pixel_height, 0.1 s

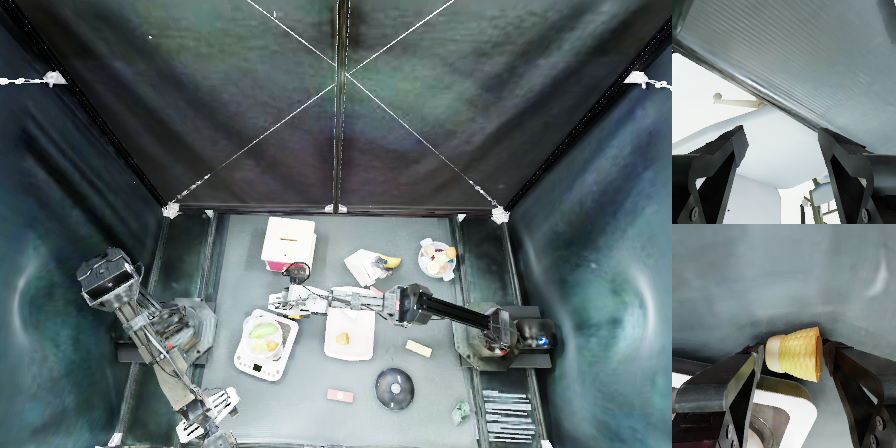R -116 1230 266, -8 100 3, 99 8 -7, 45. L -269 1112 -39, 20 94 -28, 80 0 60, 55. Camera 1244, 1 90 43, 100 -1 0

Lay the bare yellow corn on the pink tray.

R294314014500500500455 L225423132500500500501
